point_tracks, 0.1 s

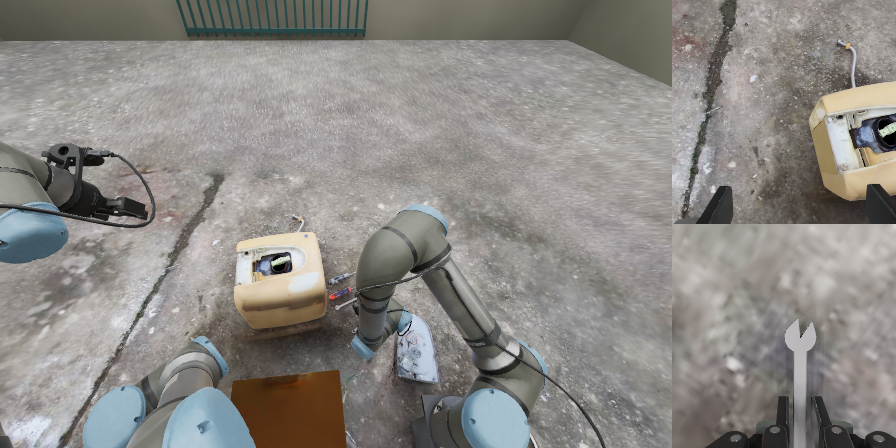R 119 425 1169, -3 66 75, 66 58 -48, 18. L -495 -17 638, 0 23 97, 100 -1 1, 87. Camera 1191, 3 -66 -75
0: (366.6, 310.4, 1.078)
1: (360.4, 318.7, 1.178)
2: (366.6, 325.2, 1.160)
10: (80.7, 200.6, 0.522)
11: (150.0, 216.3, 0.639)
12: (104.4, 216.9, 0.638)

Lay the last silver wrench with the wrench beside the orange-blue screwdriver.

0: (354.7, 299.5, 1.104)
1: (351.3, 309.7, 1.200)
2: (353.8, 313.5, 1.188)
10: (80.6, 200.6, 0.522)
11: (150.0, 216.3, 0.639)
12: (104.4, 216.9, 0.638)
